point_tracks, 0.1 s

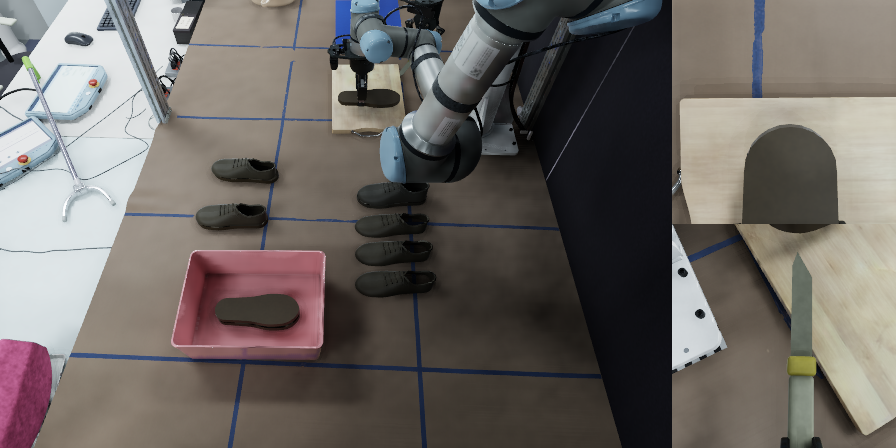R 281 -589 1544, -12 73 67, -87 -41 29, 17. L 78 -403 1451, 1 57 82, -1 -82 57, 63. Camera 1031, -1 -57 -82
0: (428.1, 13.0, 1.464)
1: (424.1, 51.7, 1.539)
2: (413.9, 48.4, 1.550)
10: (362.1, 65.0, 1.353)
11: (360.1, 89.0, 1.475)
12: (361.0, 106.1, 1.427)

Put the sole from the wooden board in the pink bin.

0: (428.1, 13.0, 1.464)
1: (421.8, 50.9, 1.541)
2: (416.2, 49.1, 1.547)
10: (352.9, 71.0, 1.336)
11: (351.8, 99.3, 1.445)
12: (352.0, 108.2, 1.421)
